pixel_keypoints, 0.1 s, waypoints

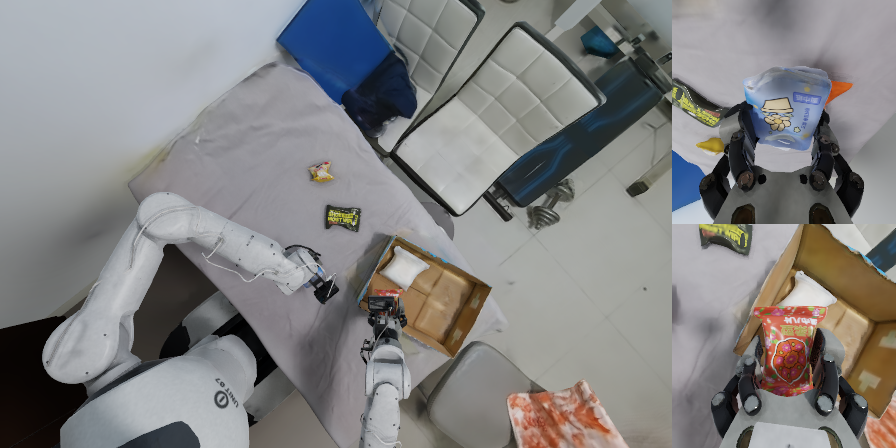R 154 235 971, 12 -58 80, 99 -2 -17, 68. L -101 139 1048, 1 9 100, -77 64 -5, 74. Camera 1146, -1 -8 -100

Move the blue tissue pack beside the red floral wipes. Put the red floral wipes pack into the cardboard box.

R565666502560614496576618502 L471581497468585499481569496
